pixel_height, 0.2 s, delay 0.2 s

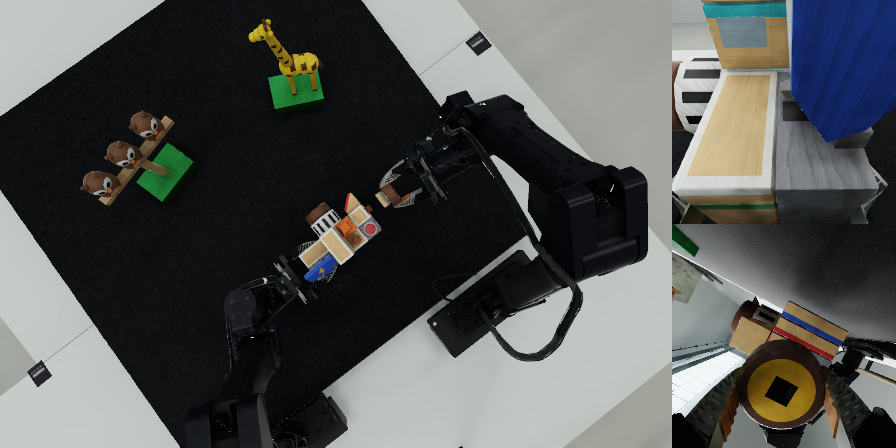R 115 688 101, -82 38 -44, 58 47 -66, 51. L -30 731 -29, 77 15 63, 63 0 -78, 62. Camera 833, 0 100 6, 100 0 0

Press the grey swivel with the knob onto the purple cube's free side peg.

R388194142503496502479 L321258102500500500479
